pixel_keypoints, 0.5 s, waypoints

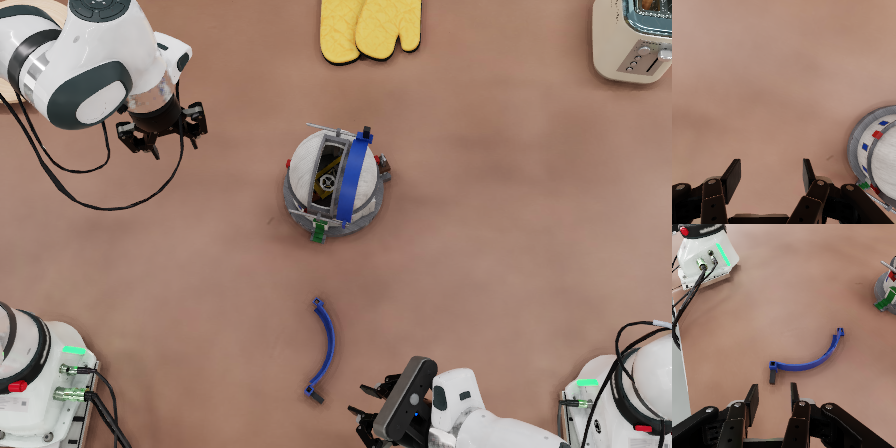R 42 285 910, -62 -1 78, 53 -74 41, 36. L -282 -133 995, 0 36 93, 95 -28 11, 65. Camera 1090, 0 -38 -92

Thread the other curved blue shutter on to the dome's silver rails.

R568831563509812559530768558 L321332500363379500319397500
